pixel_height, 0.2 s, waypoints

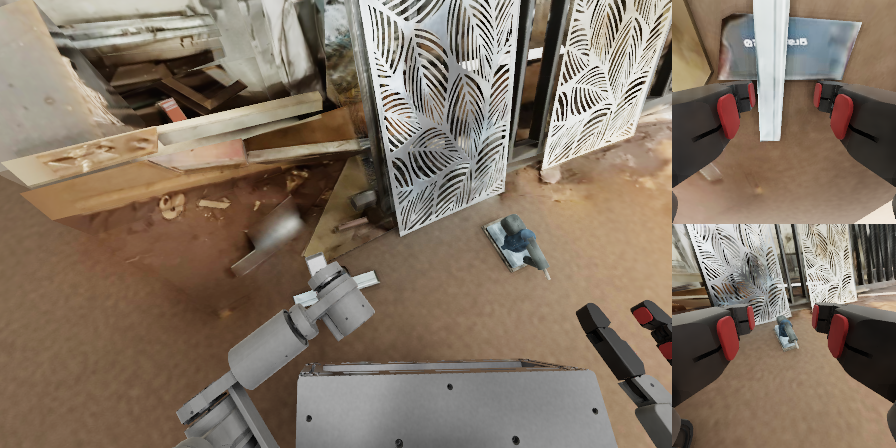R 632 623 30, -4 38 93, 100 0 4, 106. L -12 923 79, 0 100 -1, 32 0 -95, 106. Camera 941, 2 94 35, 100 -2 0

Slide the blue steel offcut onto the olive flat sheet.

R617312318 L328300018500499500499
